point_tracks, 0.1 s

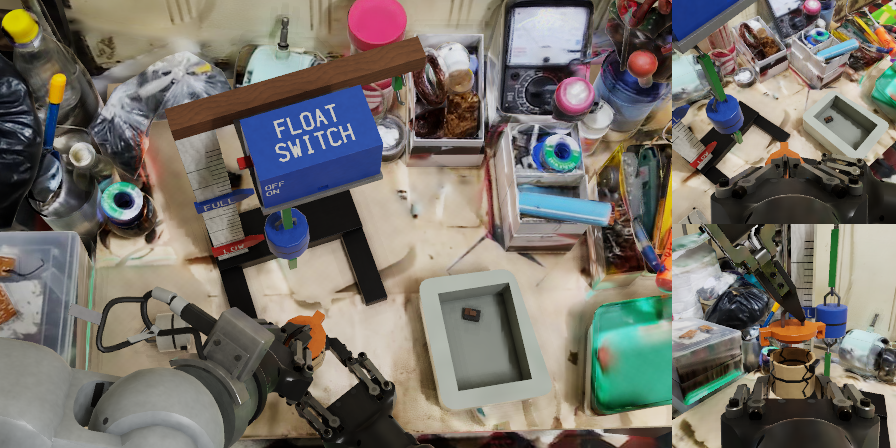R -39 134 983, -61 -61 51, 78 -58 24, 46. L -31 107 911, 32 -15 94, 82 53 -20, 4. Camera 1148, 0 -36 -93
0: (370.1, 427.7, 0.921)
1: (276.1, 366.3, 0.975)
2: (324.2, 329.1, 0.991)
10: (257.2, 366.4, 0.799)
11: (314.9, 337.6, 0.909)
12: (295.5, 324.4, 0.913)

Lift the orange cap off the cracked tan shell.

0: (378.4, 429.7, 0.921)
1: (300.8, 355.0, 0.979)
2: (315.3, 343.7, 0.984)
10: (257.6, 365.5, 0.798)
11: (313.9, 335.4, 0.909)
12: (297.6, 324.3, 0.912)
